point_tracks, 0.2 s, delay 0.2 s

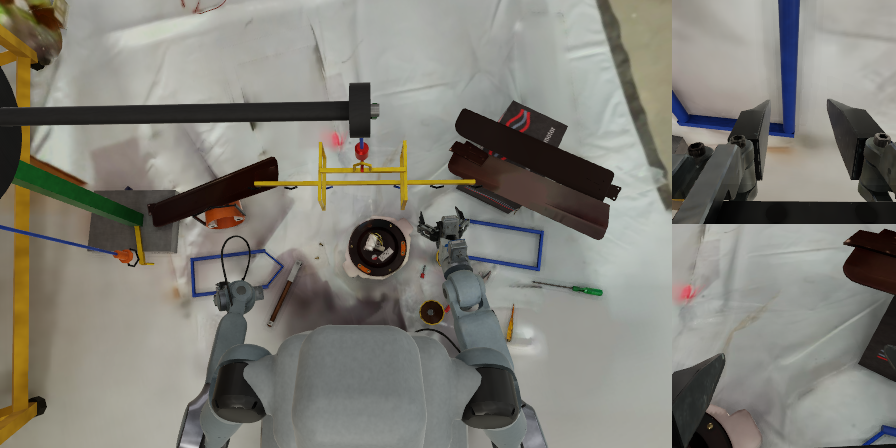R 302 -44 1357, -6 -70 71, 99 -12 -4, 101. L -397 240 1548, -42 11 90, 13 99 -6, 37. Camera 1591, -6 -19 -98
0: (447.2, 238.5, 1.272)
1: (417.5, 211.6, 1.360)
2: (458.6, 206.6, 1.355)
10: (225.8, 296.2, 1.440)
11: (219.3, 303.5, 1.547)
12: (217.5, 286.7, 1.550)

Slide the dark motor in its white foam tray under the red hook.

0: (433.4, 240.8, 1.273)
1: (402.4, 223.9, 1.377)
2: (442.2, 216.6, 1.378)
10: (225.9, 296.3, 1.441)
11: (219.4, 303.5, 1.547)
12: (217.6, 286.8, 1.550)
